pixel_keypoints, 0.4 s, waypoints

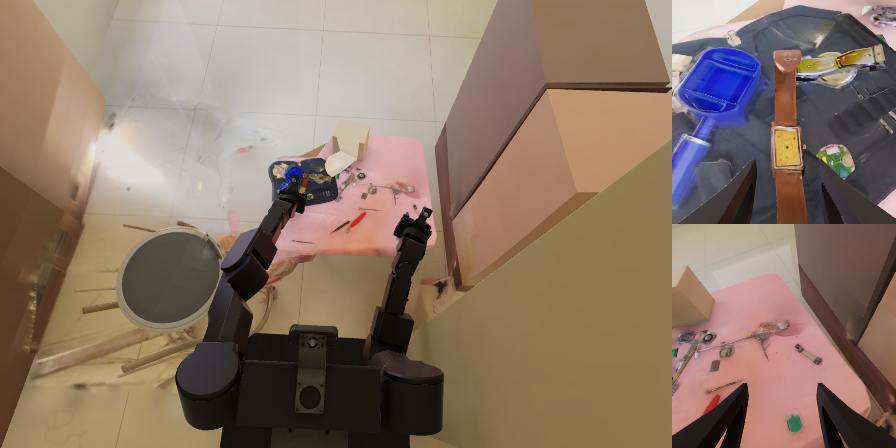R 253 -18 1269, 21 -55 81, 91 41 4, 50. L -139 -112 1485, 25 -37 90, 94 31 -13, 43. Camera 1332, 2 -41 -91

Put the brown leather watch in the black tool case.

R575524500566485501588499501 L451457453472447456453438457
